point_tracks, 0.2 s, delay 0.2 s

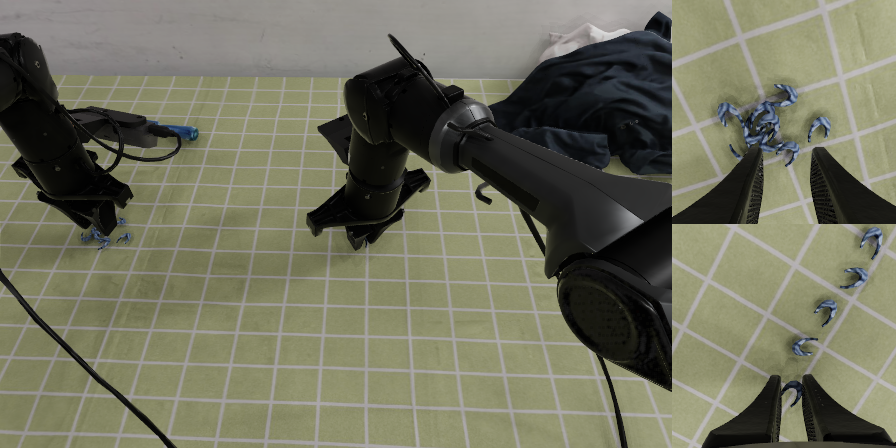R 30 12 667, -8 54 84, 88 -36 32, 13. L -288 -5 675, 5 62 78, 93 26 -27, 24. Camera 525, -1 -68 -73
0: (375.9, 172.3, 0.567)
1: (349.5, 239.6, 0.662)
2: (373.3, 229.4, 0.673)
10: (52.5, 147.4, 0.581)
11: (112.1, 224.5, 0.669)
12: (82.2, 215.0, 0.681)

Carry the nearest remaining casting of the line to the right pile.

0: (376.4, 164.1, 0.558)
1: (352.9, 229.4, 0.657)
2: (367.6, 223.3, 0.663)
10: (50.1, 141.4, 0.575)
11: (110.6, 219.6, 0.664)
12: (80.4, 210.1, 0.676)
